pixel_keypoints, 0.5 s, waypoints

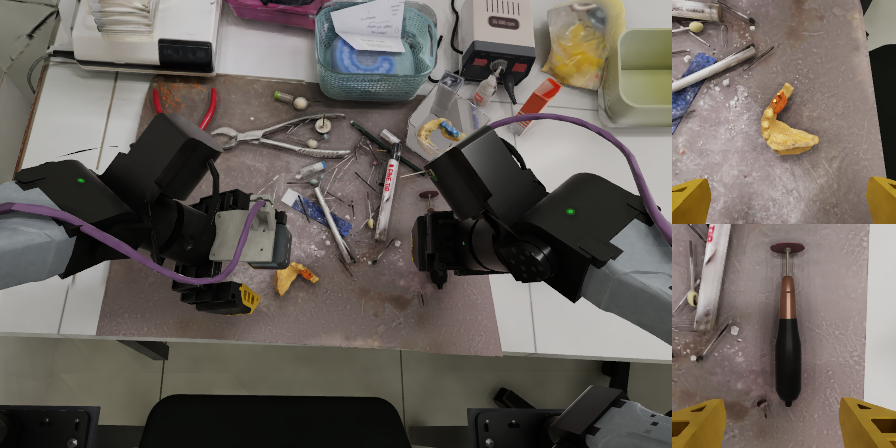R 138 23 635, -10 5 99, 99 -2 11, 53. L -95 45 628, 56 32 76, -6 93 -35, 75. Camera 681, 9 -36 -93

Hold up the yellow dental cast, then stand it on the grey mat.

R656527490587532493650529492 L336502479415616476426492480
